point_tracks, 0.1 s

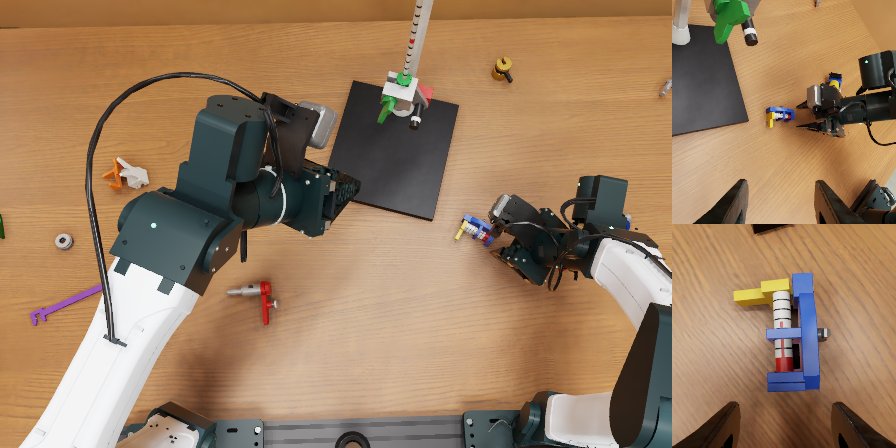R 273 31 926, -41 -4 91, 56 -80 22, 47. L 7 -45 656, 69 -16 70, 71 32 -62, 33. Camera 928, 0 -32 -95
0: (560.8, 248.7, 0.817)
1: (493.7, 259.7, 0.919)
2: (514.2, 226.6, 0.934)
10: (260.0, 198.3, 0.571)
11: (359.0, 191.1, 0.639)
12: (325.6, 178.1, 0.672)

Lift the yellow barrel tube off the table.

0: (576.0, 241.1, 0.796)
1: (503.8, 250.4, 0.897)
2: (526.6, 217.8, 0.912)
10: (260.0, 198.3, 0.571)
11: (359.3, 191.2, 0.639)
12: (325.5, 178.1, 0.672)
